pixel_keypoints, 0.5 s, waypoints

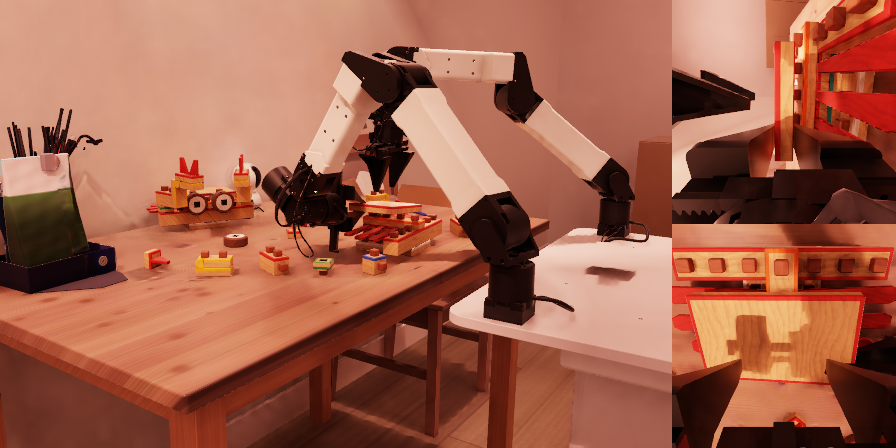R 102 -84 1336, -7 97 25, -51 18 -84, 70. L 51 -34 1312, 65 -3 76, -6 99 9, 15. Camera 334, 0 -98 -21

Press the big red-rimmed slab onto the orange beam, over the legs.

R554353500559436502538446498 L486474496525479495525464496
